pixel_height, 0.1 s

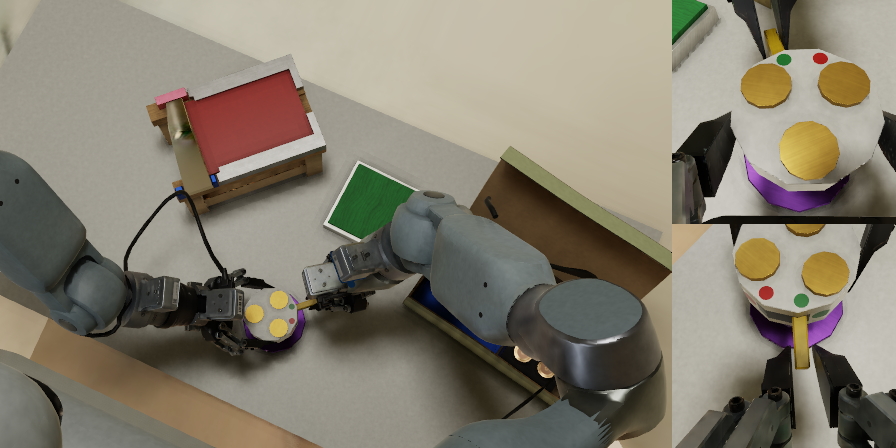R -36 1285 199, -51 84 -16, -30 0 95, 15. L -94 1288 179, 77 64 0, 0 0 -100, 78. Camera 1380, 0 97 24, 100 0 0

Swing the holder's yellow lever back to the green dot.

R312303095500500500499 L273316092500500500460
